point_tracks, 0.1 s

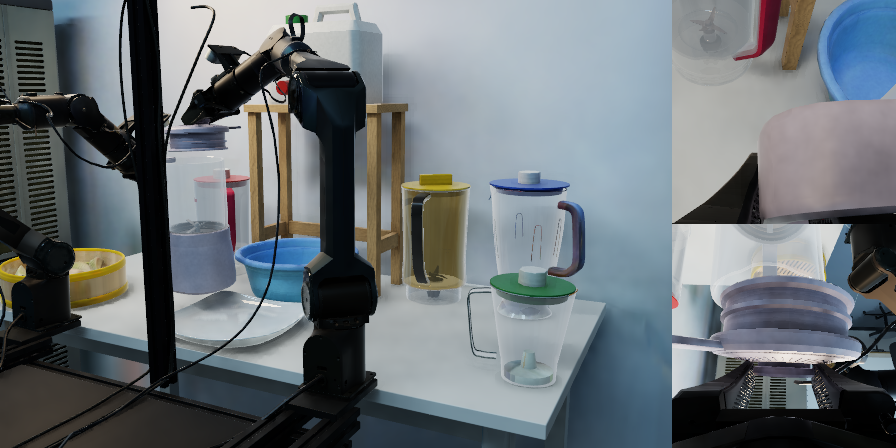R -257 -198 1276, -76 44 48, -45 18 -88, 49. L -358 -85 1377, 50 54 68, 80 1 -60, 17. Camera 421, -1 -98 -18
0: (242.2, 82.8, 1.218)
1: (209.0, 116.9, 1.306)
2: (185.7, 118.6, 1.245)
10: (114.9, 144.6, 1.296)
11: (163.7, 181.4, 1.366)
12: (151.7, 182.0, 1.389)

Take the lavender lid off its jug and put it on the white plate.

0: (250.9, 75.0, 1.196)
1: (214.3, 110.1, 1.275)
2: (204.0, 110.5, 1.253)
10: (114.9, 144.6, 1.296)
11: (160.9, 181.6, 1.372)
12: (154.4, 181.9, 1.383)
